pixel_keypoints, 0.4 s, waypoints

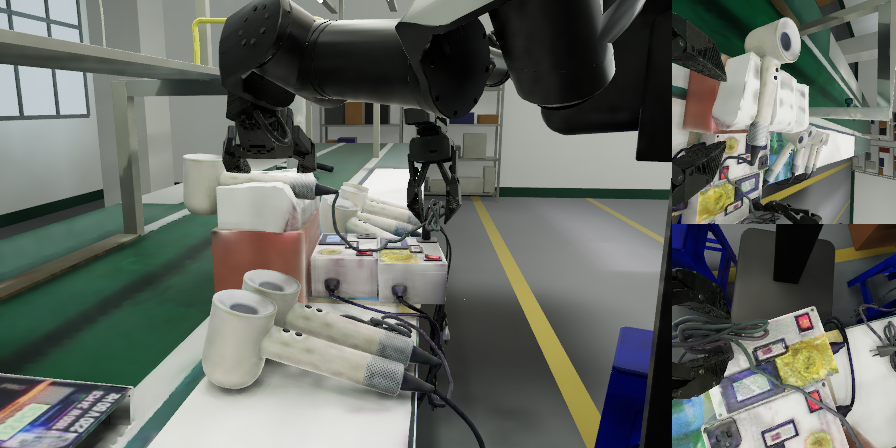R 193 -5 1093, 2 100 -2, -92 3 39, 41. L -98 -79 885, -1 31 95, 100 0 1, 74. Camera 339, -1 -98 -21

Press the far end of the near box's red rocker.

R597389500615478499582481501 L506402506516454501500454503
